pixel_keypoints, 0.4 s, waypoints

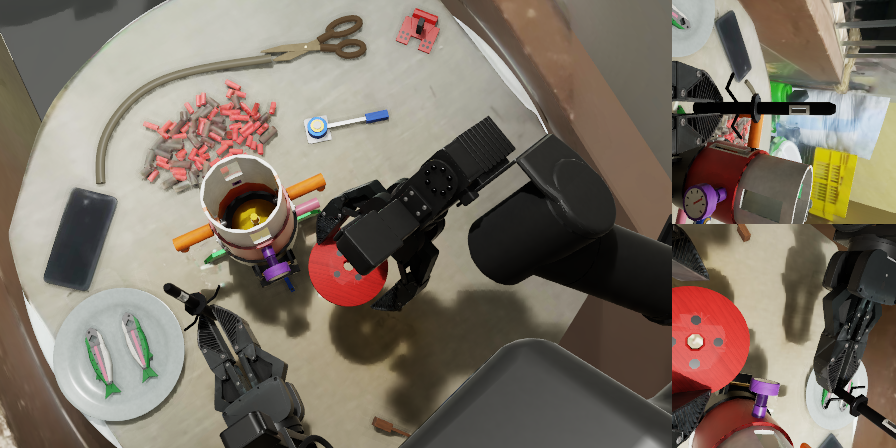R 10 56 853, -43 50 75, -64 -76 13, 95. L -146 114 846, -51 -74 44, 82 -57 0, 12. Camera 1005, 0 -22 -98

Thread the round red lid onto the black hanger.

R526516429500635436454565427 L445788564403657540389670538
